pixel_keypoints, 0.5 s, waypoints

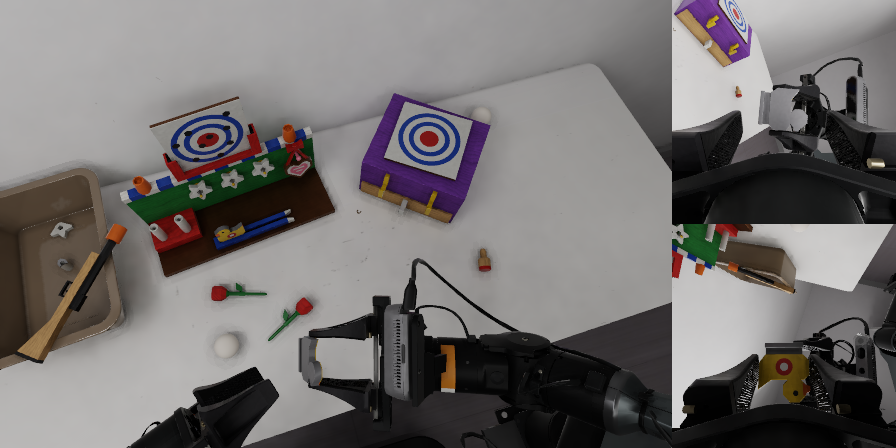R -17 155 497, -98 1 20, -1 100 -9, 49. L -86 178 467, 78 -50 37, 34 -16 -93, 73. Camera 767, 0 -39 -92

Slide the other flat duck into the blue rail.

R591708500485660499485740501 L295866510356699521383725515
